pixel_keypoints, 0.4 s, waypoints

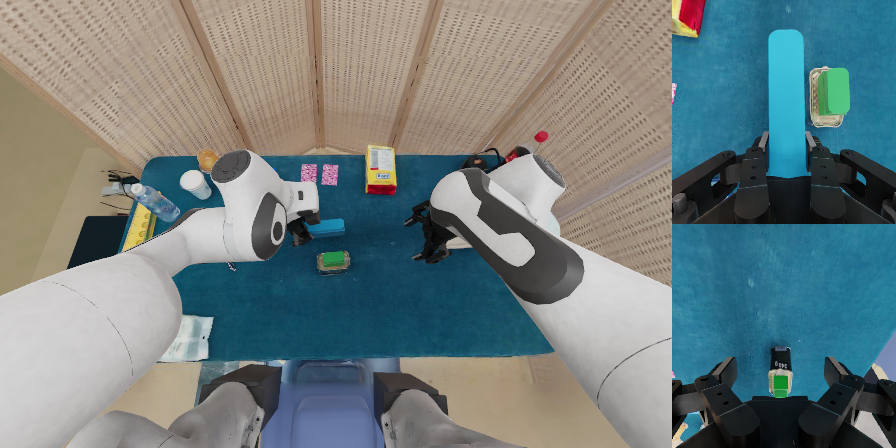R 197 42 679, -41 39 82, 12 92 -37, 83. L -76 15 705, 27 33 91, 11 92 -36, 29. Camera 853, 1 -37 -93

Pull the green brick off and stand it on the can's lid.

R611497500571497500580553500 L459503483477530493477519478
